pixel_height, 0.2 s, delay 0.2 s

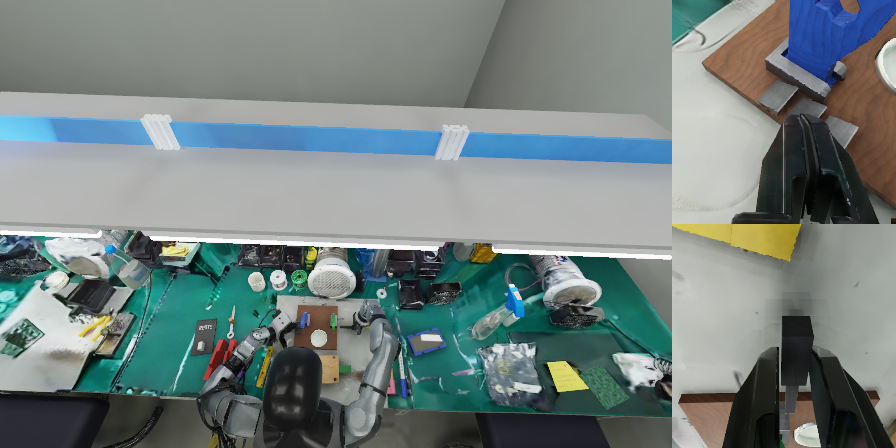R 101 1060 372, -21 98 -2, -2 -2 -100, 14. L -138 1065 376, 68 56 47, 57 0 -82, 0. Camera 1090, 2 76 64, 100 -2 0

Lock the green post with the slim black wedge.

R356323038504501500486 L295327020498501502500
